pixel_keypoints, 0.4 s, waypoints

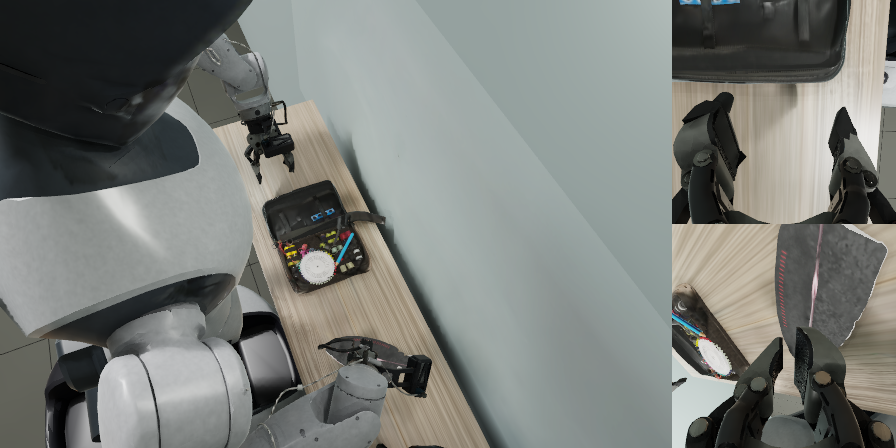R 56 261 917, 11 -5 99, -19 98 7, 9. L -150 -121 1113, 24 87 42, -92 35 -19, 69. Camera 982, 0 -48 -88

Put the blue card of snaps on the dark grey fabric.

R538628556526594548528618549 L456382456452454482482437481
